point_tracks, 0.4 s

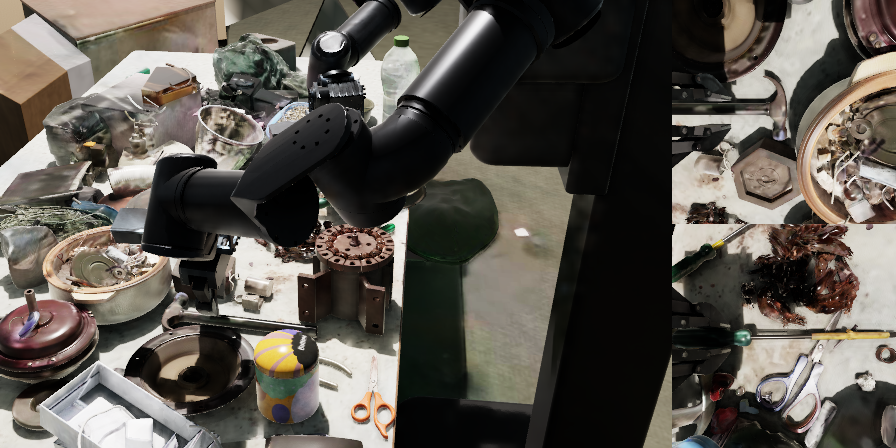R 2 -55 1466, 1 86 51, -23 -50 84, 22. L -190 118 1146, -2 69 72, 17 -71 68, 28. Camera 741, 0 -86 -51
0: (336.6, 140.8, 1.405)
1: (339.8, 201.3, 1.448)
2: (334.8, 191.4, 1.484)
10: (204.7, 248.5, 1.059)
11: (217.3, 288.1, 1.162)
12: (208.4, 312.6, 1.129)

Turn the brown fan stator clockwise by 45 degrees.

0: (335.3, 149.0, 1.415)
1: (333.6, 206.6, 1.466)
2: (331.3, 201.9, 1.483)
10: (204.8, 248.6, 1.059)
11: (217.5, 288.1, 1.162)
12: (208.5, 312.8, 1.129)
